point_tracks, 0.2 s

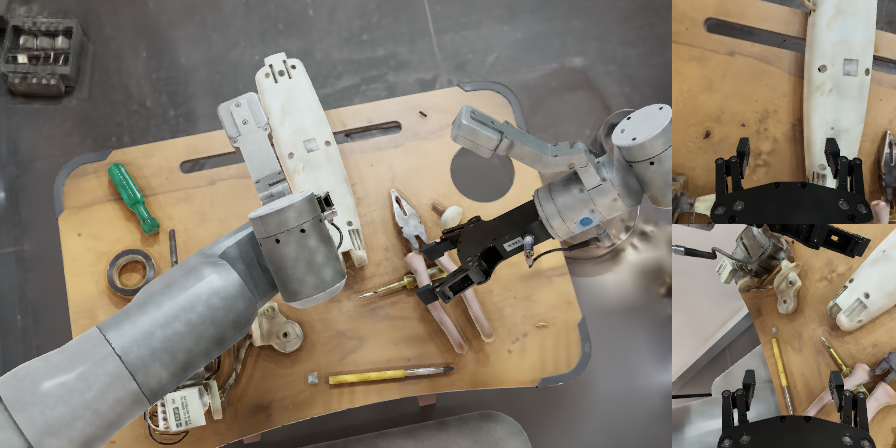R 105 49 897, -78 43 45, 17 -55 82, 69. L -59 -9 954, -11 -12 99, 92 -39 6, 69. Camera 991, 0 -29 -96
0: (534.4, 221.7, 0.843)
1: (431.0, 296.1, 0.861)
2: (437.3, 246.3, 0.933)
10: (290.1, 229.0, 0.835)
11: (320.4, 200.9, 0.956)
12: (247.6, 231.4, 0.951)

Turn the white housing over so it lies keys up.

0: (543.4, 211.6, 0.850)
1: (435.9, 279.7, 0.860)
2: (442.5, 236.5, 0.936)
10: (313.2, 239.7, 0.835)
11: (342.8, 208.9, 0.955)
12: (269.2, 237.8, 0.952)
